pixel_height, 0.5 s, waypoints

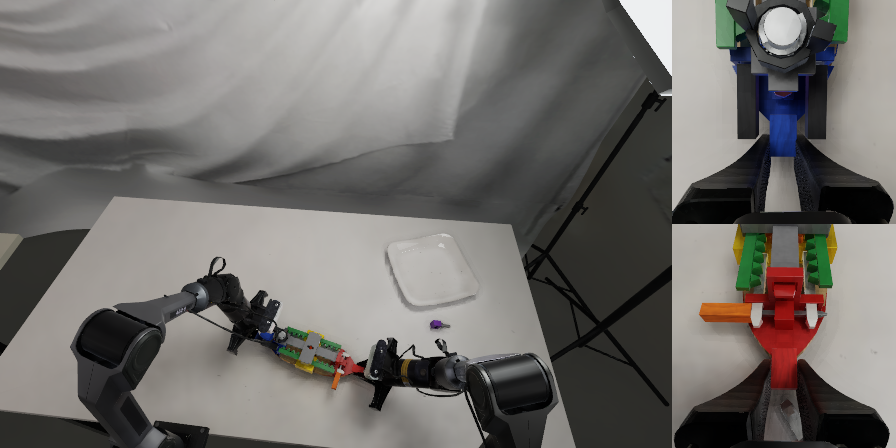R 86 891 274, -69 68 24, 33 0 95, 18. L -169 887 361, 27 96 -7, -33 2 -94, 18. Camera 919, 2 77 64, 100 -3 0

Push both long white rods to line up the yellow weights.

R361370029499501500526 L260334032499499500485
